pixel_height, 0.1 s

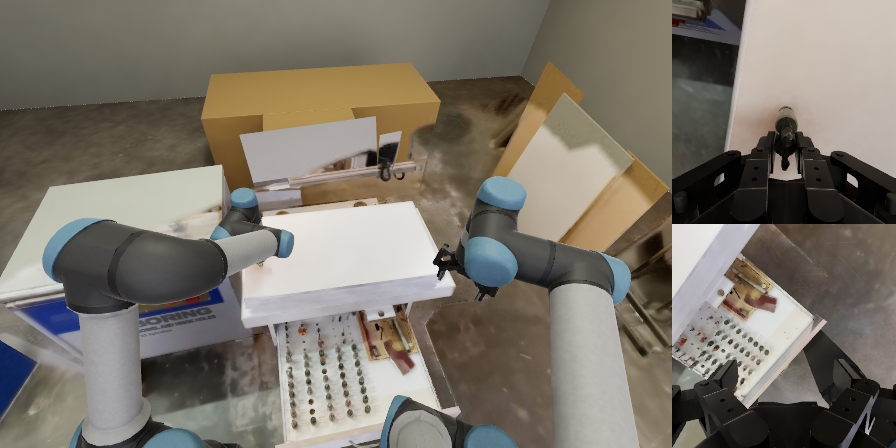R 295 674 432, 0 100 -3, 77 -2 -63, 85. L -269 943 721, 0 100 0, 93 0 38, 17. Camera 987, 0 73 69, 100 0 0

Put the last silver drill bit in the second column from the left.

R459287313500500500501 L259257051500500500483
